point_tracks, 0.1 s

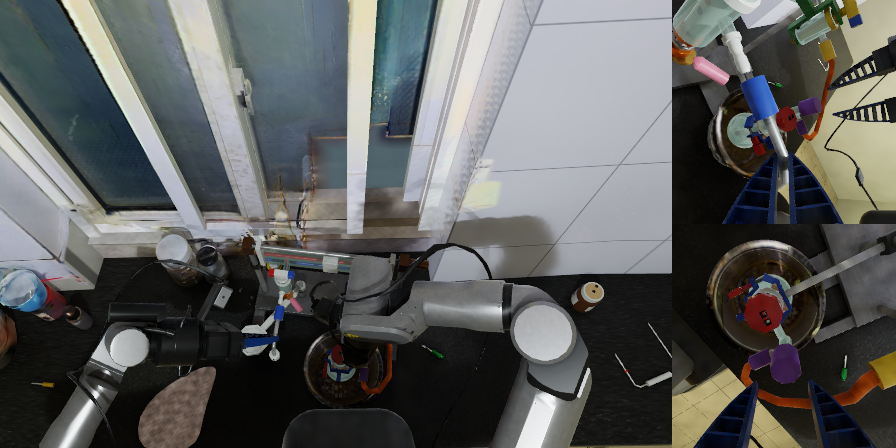R 60 253 1086, 2 46 89, 52 -76 38, 40. L -131 233 1092, 89 7 45, 45 -1 -89, 8. Camera 1316, -2 -45 -89
0: (368.0, 333.5, 0.980)
1: (358.6, 363.1, 1.075)
2: (373.6, 337.6, 1.098)
10: (211.7, 341.2, 1.038)
11: (273.3, 341.0, 1.079)
12: (268.7, 338.6, 1.104)

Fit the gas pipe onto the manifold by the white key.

0: (367.9, 333.5, 0.980)
1: (358.5, 363.3, 1.075)
2: (373.7, 337.5, 1.098)
10: (212.0, 339.7, 1.040)
11: (272.7, 339.3, 1.085)
12: (269.3, 337.6, 1.103)
